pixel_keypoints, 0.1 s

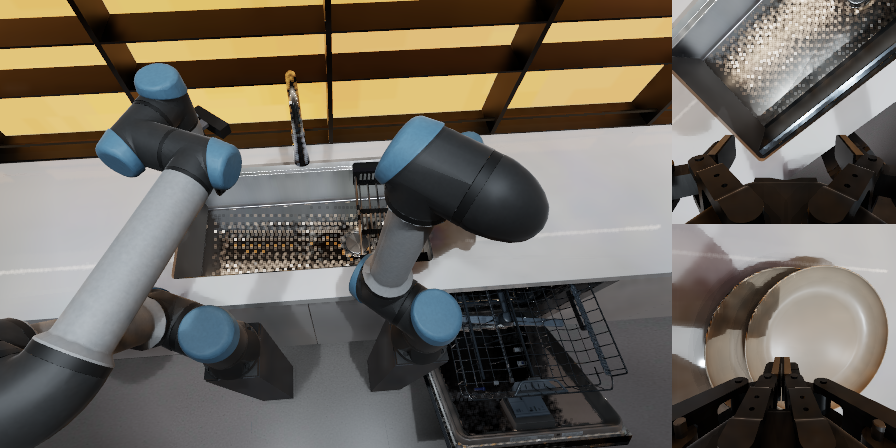R 448 -76 1111, 46 40 80, 89 -27 -37, 1. L -307 -100 870, -2 49 87, 81 52 -28, 85. Camera 1027, 0 -48 -87

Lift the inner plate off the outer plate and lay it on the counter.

R646437494643469500655464495
